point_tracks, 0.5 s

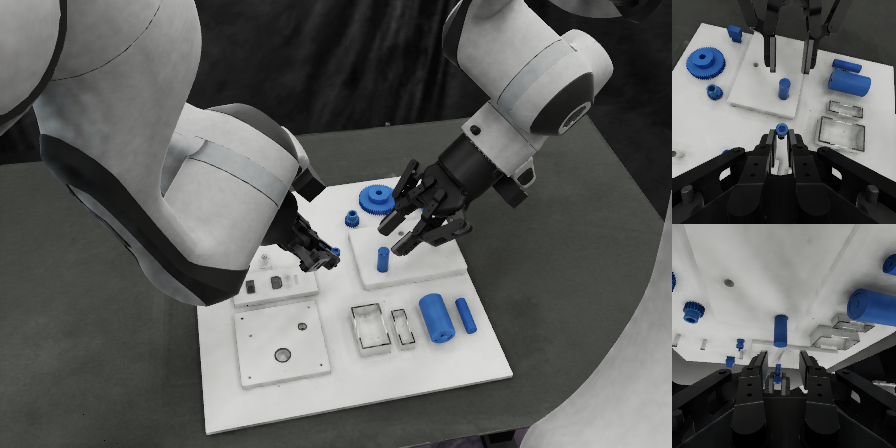R 83 13 856, -69 67 28, 41 67 -62, 32. L -16 39 832, 54 42 73, 42 62 -67, 12. Camera 720, 0 -69 -73
0: (463.9, 171.9, 0.822)
1: (388.9, 221.0, 0.872)
2: (407.1, 247.4, 0.840)
10: (267.3, 213.9, 0.745)
11: (328.7, 261.8, 0.822)
12: (319.0, 246.1, 0.843)

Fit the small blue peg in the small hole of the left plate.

0: (462.6, 170.9, 0.830)
1: (387.5, 220.0, 0.876)
2: (406.0, 245.9, 0.844)
10: (236.4, 244.6, 0.713)
11: (293.9, 303.2, 0.786)
12: (287.9, 293.5, 0.801)
